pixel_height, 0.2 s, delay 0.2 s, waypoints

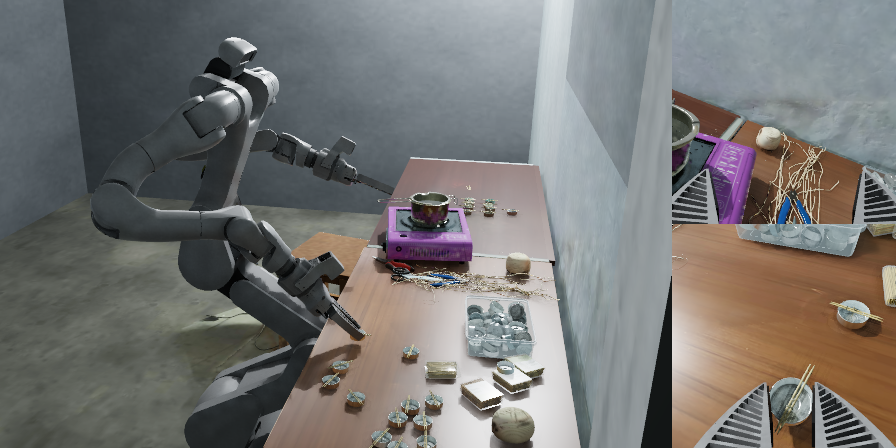R 49 829 1514, 66 74 12, 17 0 -98, 35. L 162 621 1994, 92 34 -18, -7 -32 -94, 119. Base. Camera 866, 0 34 94, 100 0 0

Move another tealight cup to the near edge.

R355333029500500500494 L390191245 B500500500
